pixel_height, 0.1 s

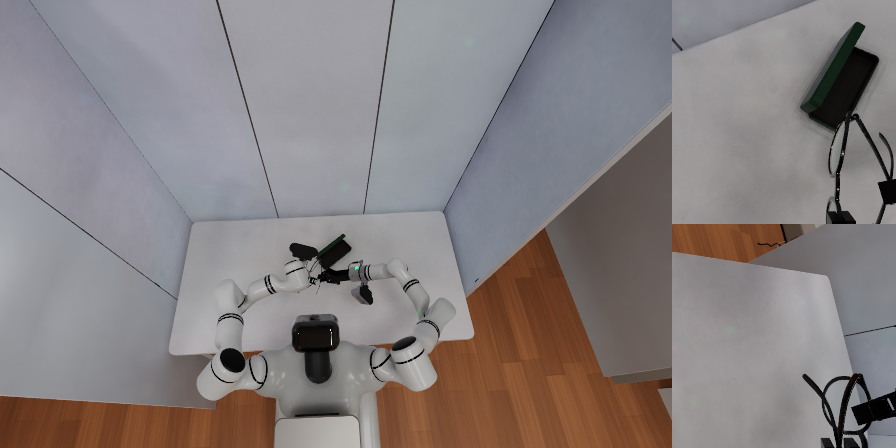R -53 1321 482, -85 53 9, -50 -84 23, 13. L -112 1309 474, 1 96 29, 95 9 -31, 3. Camera 1474, 0 88 48, 100 0 0

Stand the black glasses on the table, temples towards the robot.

R323278160501504501504 L307279165500500499497
